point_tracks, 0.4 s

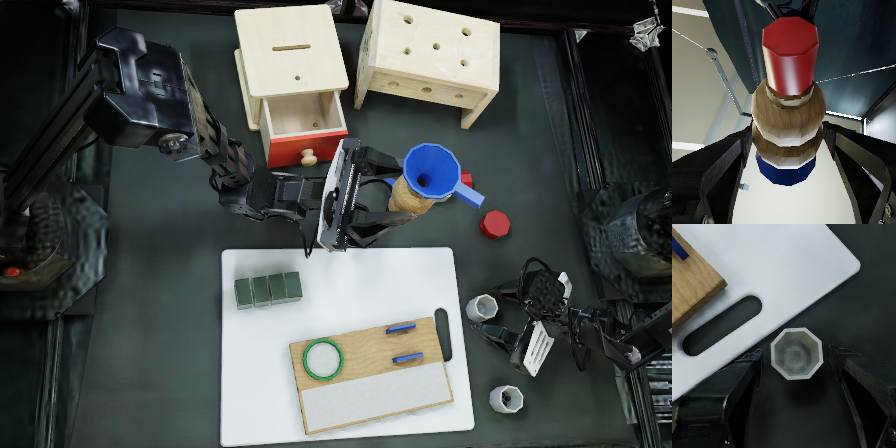R 225 129 899, -72 -13 68, 50 -78 37, 51. L 91 -38 722, 91 3 -42, 20 -91 36, 52. Camera 863, 17 -32 -93
0: (561.5, 329.1, 0.818)
1: (474.6, 328.8, 0.886)
2: (493.4, 289.7, 0.912)
10: (322.6, 192.5, 0.773)
11: (415.1, 167.3, 0.735)
12: (406.3, 219.7, 0.709)

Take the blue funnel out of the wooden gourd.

0: (576.4, 332.1, 0.803)
1: (486.7, 331.5, 0.871)
2: (505.6, 291.5, 0.898)
10: (322.6, 192.5, 0.773)
11: (414.3, 171.6, 0.733)
12: (407.0, 215.1, 0.712)
